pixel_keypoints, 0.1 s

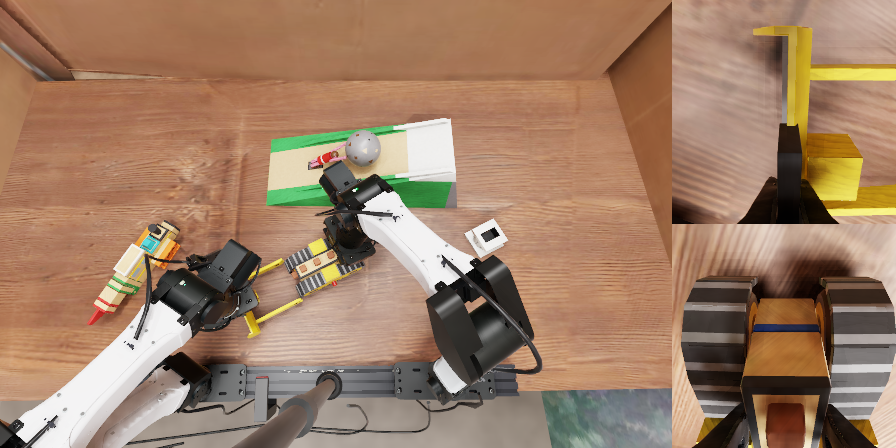R 6 58 798, -23 43 87, 45 84 -29, 31. L -198 157 758, -1 22 98, 89 -45 11, 8. Camera 850, 0 -33 -95

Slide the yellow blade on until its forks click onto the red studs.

R518506500500535494505547506 L388609487411607488403613491
